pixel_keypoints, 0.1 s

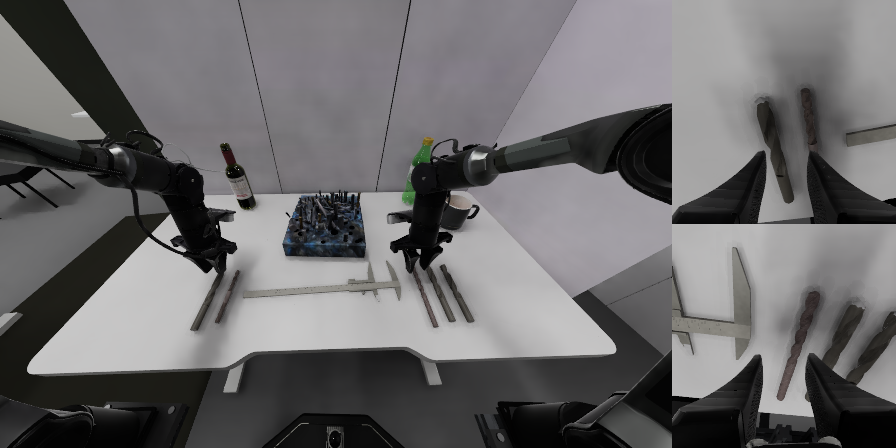R 198 101 463, 4 87 48, 97 -14 17, 31. L -294 104 455, -2 85 53, 99 10 -13, 30. Camera 456, 0 -73 -68

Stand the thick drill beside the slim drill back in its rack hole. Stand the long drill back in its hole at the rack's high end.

R594495509575561509592558498 L357502511387566506365564498
